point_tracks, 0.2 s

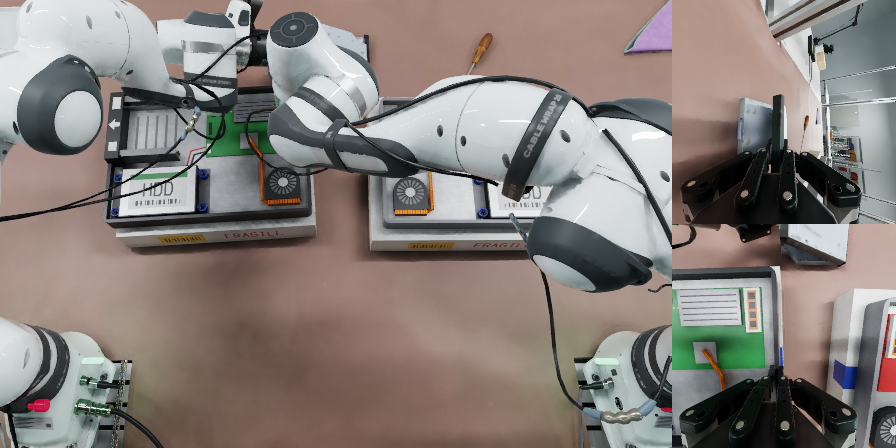R -58 -148 1065, 1 36 93, 100 -6 1, 8. L -39 -384 1188, 87 -10 49, 44 -33 -84, 18. Camera 1042, 0 -35 -94
0: (302.8, 117.6, 0.953)
1: (300.1, 150.6, 1.065)
2: (314.1, 149.7, 1.065)
10: (268.6, 48.8, 1.129)
11: (321.9, 47.3, 1.173)
12: (314.9, 57.3, 1.204)

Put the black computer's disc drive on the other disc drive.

0: (302.9, 117.6, 0.953)
1: (302.1, 150.5, 1.065)
2: (312.1, 149.9, 1.065)
10: (267.8, 47.9, 1.130)
11: (319.6, 48.3, 1.180)
12: (316.0, 53.6, 1.197)
